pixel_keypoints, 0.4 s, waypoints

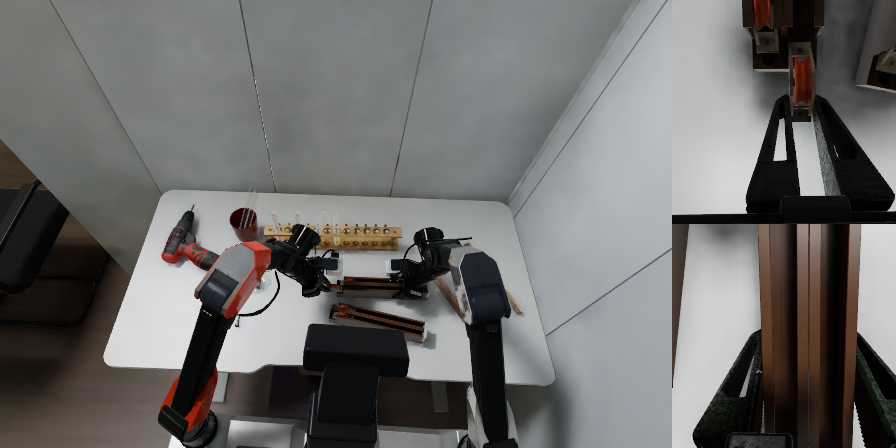R 170 184 1101, -51 46 72, 3 -83 56, 42. L -24 176 1083, 55 46 70, -2 84 -54, 13. Camera 1042, 1 -56 -83

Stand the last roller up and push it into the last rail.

R587572500560601511558591490 L471569501496598504497589498
